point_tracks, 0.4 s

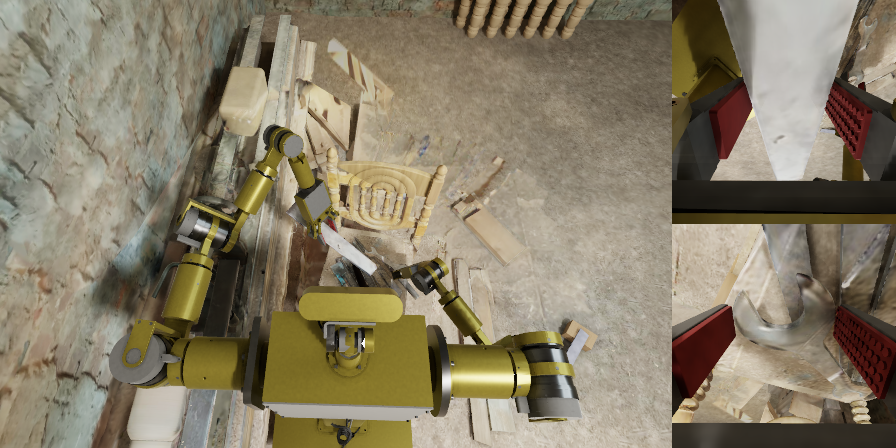R 271 190 1522, -16 16 97, -94 28 -20, 67. L -25 36 1200, 25 68 69, 64 -65 41, 50. Camera 1445, -1 -52 -86
0: (414.1, 270.0, 1.405)
1: (413.1, 267.9, 1.531)
2: (393.6, 274.5, 1.514)
10: (317.3, 208.6, 1.117)
11: (335.2, 228.1, 1.214)
12: (320.9, 242.8, 1.185)

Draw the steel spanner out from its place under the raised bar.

0: (392.4, 282.4, 1.371)
1: (395.8, 283.1, 1.490)
2: (378.1, 281.8, 1.488)
10: (317.5, 207.6, 1.113)
11: (333.8, 229.1, 1.205)
12: (323.5, 239.7, 1.185)
